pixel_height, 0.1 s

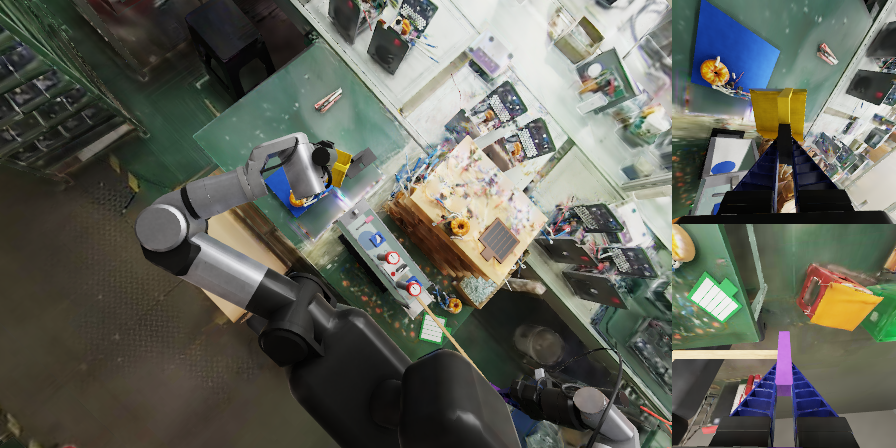R 679 836 -476, -19 96 -22, 63 -5 -77, 18. L 96 768 258, 27 90 35, 30 -42 86, 18. Camera 1058, 15 98 10, 99 -16 0

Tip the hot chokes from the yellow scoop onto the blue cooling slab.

R500395222500500500482 L328163308492483501482
